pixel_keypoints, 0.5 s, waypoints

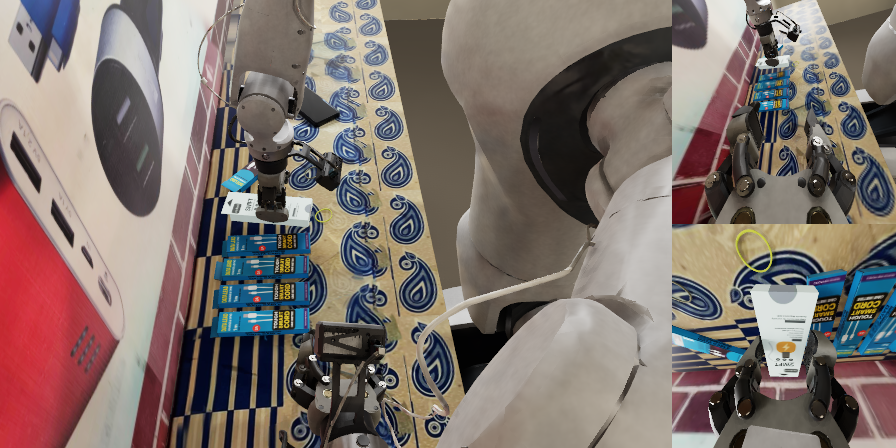R -113 -32 1009, -1 65 76, -8 76 -65, 58. L -5 153 658, -15 -53 83, 97 8 23, 57. Camera 797, 0 -65 -76

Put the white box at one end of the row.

R431400507436451504436491509 L513807500528685501464682499
